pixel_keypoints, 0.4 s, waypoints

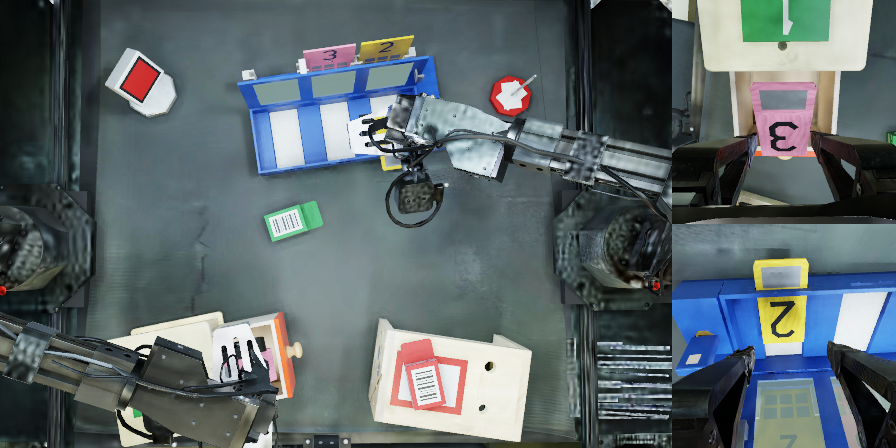R 86 -144 786, -5 -11 99, -99 14 -4, 56. L -110 200 701, -12 7 99, -19 -98 5, 44. Camera 853, 2 -5 -100

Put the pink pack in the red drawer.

R574353500585355499533367500 L417753499416690499423748500
